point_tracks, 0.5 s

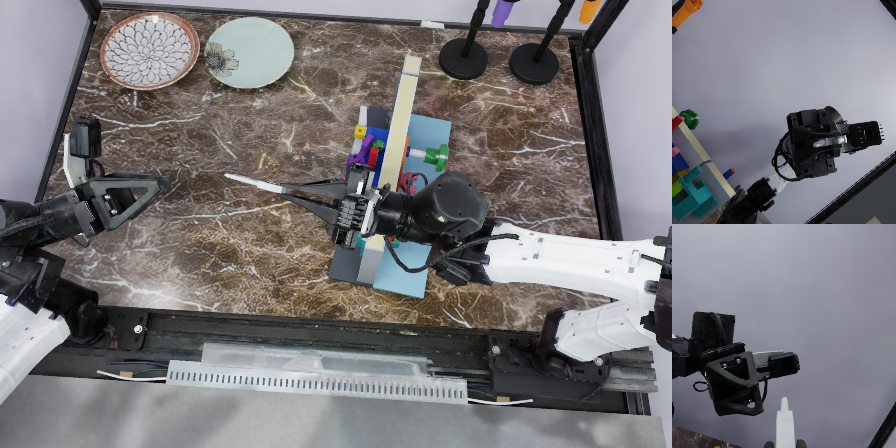R -57 -39 610, -95 -21 -23, 24 -96 -12, 8. L -236 -50 671, 95 -30 -12, -3 27 -96, 32. Camera 926, 2 -39 -92
0: (382.1, 212.6, 0.638)
1: (285.8, 202.4, 0.612)
2: (291.1, 179.9, 0.608)
10: (74.7, 213.7, 0.685)
11: (148.3, 189.9, 0.646)
12: (163.0, 182.2, 0.696)

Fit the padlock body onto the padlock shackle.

0: (381.3, 213.9, 0.639)
1: (285.9, 200.3, 0.613)
2: (289.8, 184.1, 0.611)
10: (56.6, 229.3, 0.687)
11: (140.8, 190.7, 0.694)
12: (137.8, 182.4, 0.737)
